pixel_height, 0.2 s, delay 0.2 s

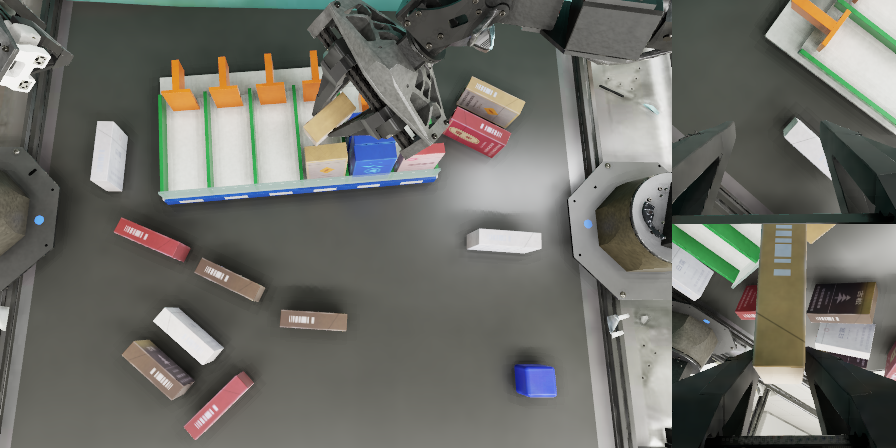R 13 452 211, -54 83 -12, 63 30 -71, 19. L -298 461 302, 32 90 31, 68 0 -73, 42. Camera 677, 4 98 21, 100 -4 0

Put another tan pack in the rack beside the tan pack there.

R302088219476556475487 L049040216500500500501
